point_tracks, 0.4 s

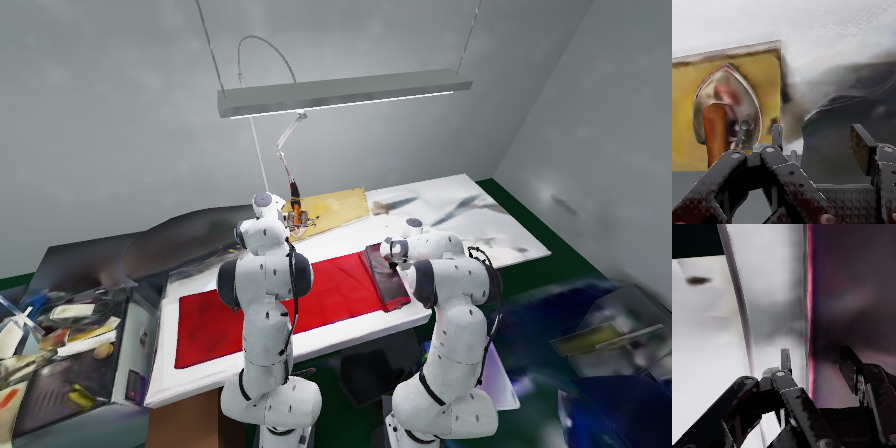R 310 226 1295, -2 68 73, -97 16 -18, 42. L -307 12 1253, -13 29 95, -97 18 -19, 56. Camera 1908, 2 -67 -74
0: (402.9, 254.8, 1.207)
1: (403.5, 267.8, 1.301)
2: (392.0, 270.2, 1.289)
10: (269.9, 218.7, 1.139)
11: (264.7, 227.9, 1.246)
12: (280.5, 225.1, 1.260)

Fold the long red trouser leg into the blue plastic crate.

0: (402.2, 256.0, 1.217)
1: (403.0, 268.7, 1.310)
2: (391.4, 271.2, 1.299)
10: (270.0, 218.7, 1.139)
11: (264.8, 227.9, 1.246)
12: (280.5, 225.1, 1.260)
